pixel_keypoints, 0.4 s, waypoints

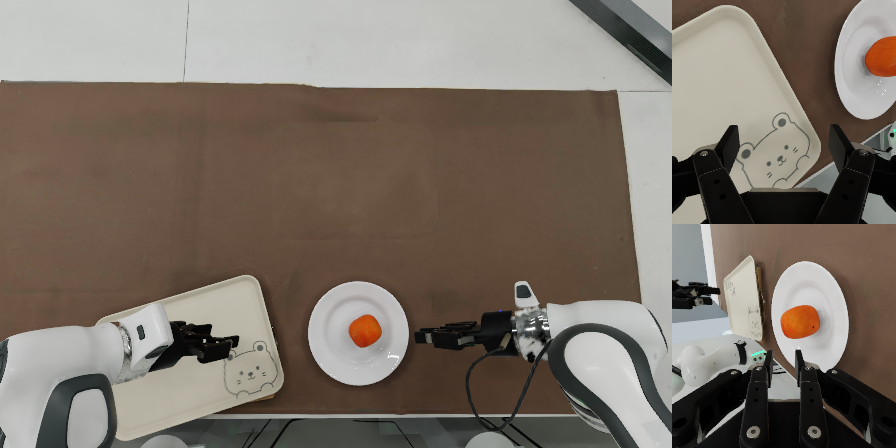R 169 215 698, -82 19 53, 55 6 83, 27. L -221 216 706, 50 14 86, 84 15 -52, 74. Camera 872, 2 -16 -99

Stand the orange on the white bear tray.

R668645559601655545606650538 L386690491451689500413653496
